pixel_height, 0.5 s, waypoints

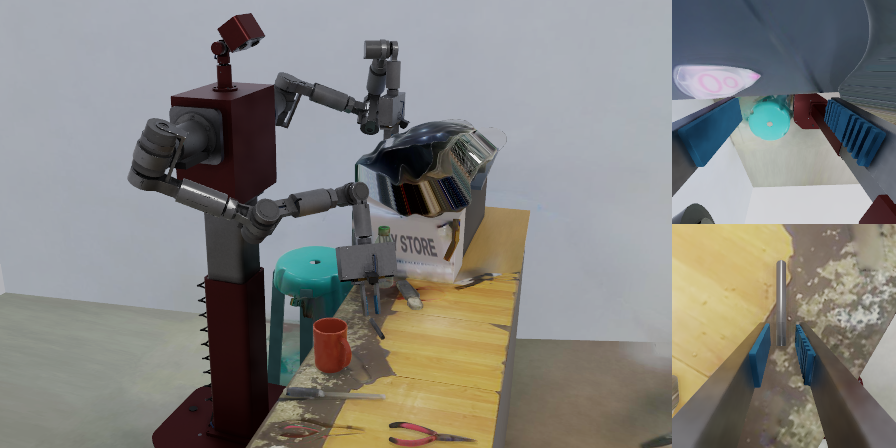R 89 824 1629, 10 91 -41, -97 0 -25, 23. L 171 550 2201, -1 100 -3, -34 -3 -94, 74. Camera 862, 0 34 94, 100 0 0

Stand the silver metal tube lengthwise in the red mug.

R372311034501500500501 L391148312
